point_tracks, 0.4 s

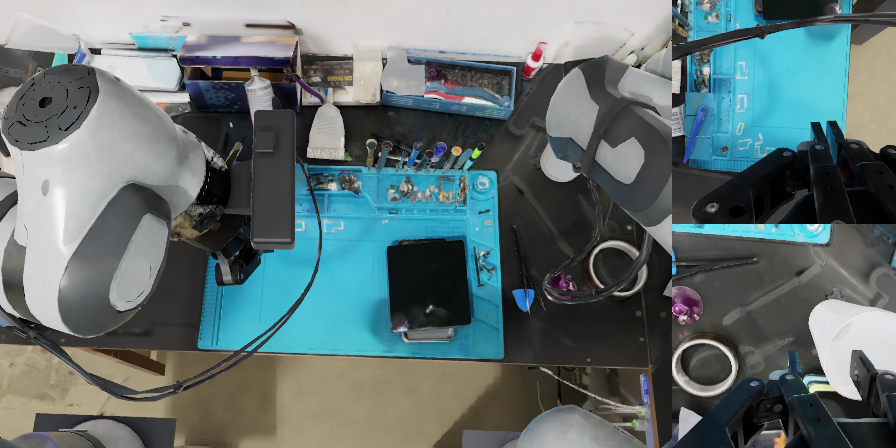R 351 -95 856, -1 20 98, -2 -98 20, 40. L -84 21 718, 29 29 91, 1 95 -31, 7. Camera 963, 0 -30 -95
0: (640.6, 121.3, 0.739)
1: (599.9, 174.9, 0.850)
2: (595.4, 131.7, 0.862)
10: (211.1, 210.0, 0.608)
11: (261.1, 254.4, 0.714)
12: (261.6, 231.6, 0.722)

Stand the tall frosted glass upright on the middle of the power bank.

0: (643.4, 115.5, 0.743)
1: (603.3, 168.7, 0.855)
2: (598.9, 126.1, 0.866)
10: (209.6, 209.8, 0.607)
11: (259.9, 254.0, 0.712)
12: (260.4, 231.6, 0.720)
